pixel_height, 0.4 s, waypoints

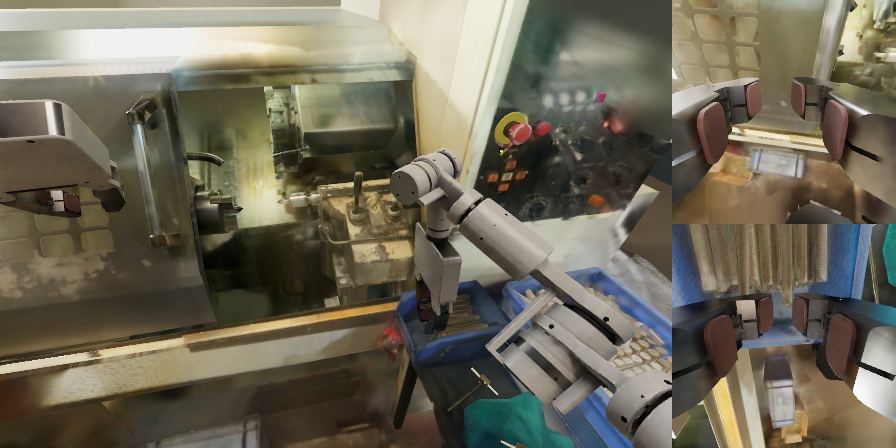R 247 718 510, 10 99 -8, 11 -10 -99, 31. L -407 300 449, -30 72 63, 93 8 35, 44. Base. Camera 806, 0 60 80, 100 0 0

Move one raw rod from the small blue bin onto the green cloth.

R428329076499500500499 L093204506500500500499 B500500500
